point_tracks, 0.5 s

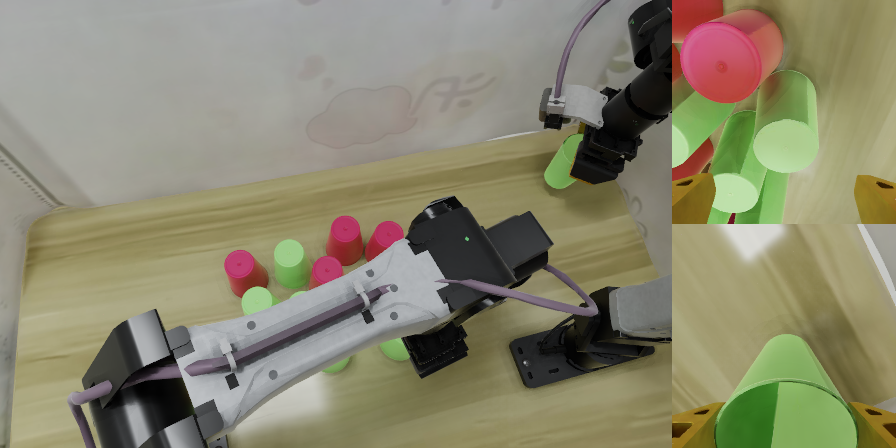R 361 -105 695, -12 34 93, 35 -86 36, 58. L 94 123 587, 0 39 92, 42 84 -35, 69. Camera 713, 0 -38 -92
0: (639.5, 105.8, 0.584)
1: (576.6, 174.7, 0.681)
2: (585.1, 131.7, 0.710)
10: (430.0, 299.8, 0.476)
11: (429.5, 356.3, 0.572)
12: (395.3, 290.8, 0.603)

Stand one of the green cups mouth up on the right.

0: (625.3, 120.1, 0.611)
1: (567.4, 181.5, 0.711)
2: (574.8, 145.3, 0.735)
10: (421.9, 309.7, 0.520)
11: (422.3, 362.2, 0.614)
12: (390.4, 300.2, 0.646)
